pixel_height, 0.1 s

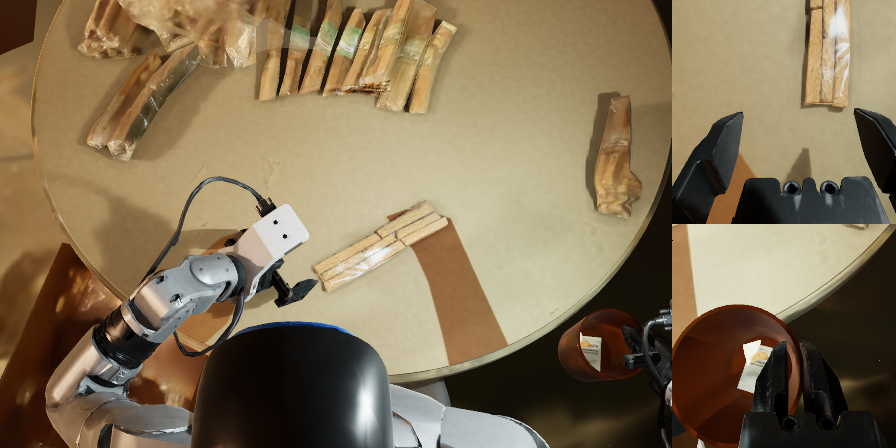R 369 747 145, -15 71 68, 99 8 14, 9. L -51 786 251, 57 72 40, 58 -1 -81, 80. Camera 850, 1 93 36, 100 -1 0

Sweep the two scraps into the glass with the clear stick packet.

R622305110502498500491 L283252079505496493504
